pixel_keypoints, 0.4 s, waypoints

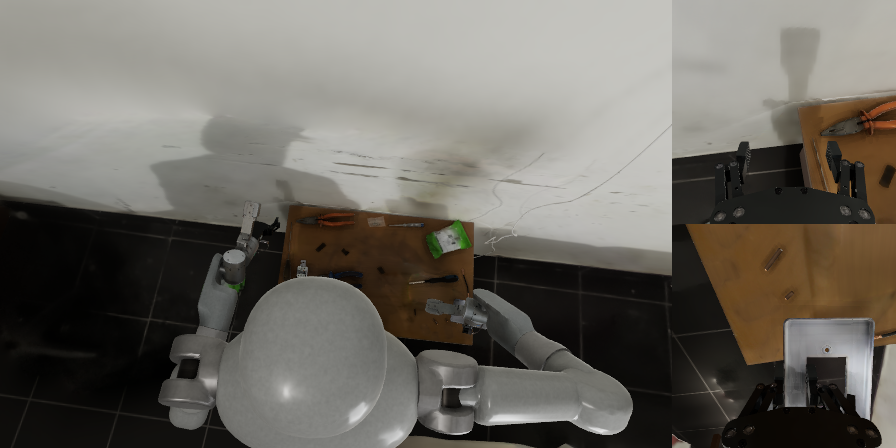R 426 318 1328, 14 32 93, 28 -92 28, 20. L -231 -16 1320, 18 -53 83, 97 22 -7, 69. Camera 1435, 0 -32 -95

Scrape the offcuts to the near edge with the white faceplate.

R636643507630654507632645503
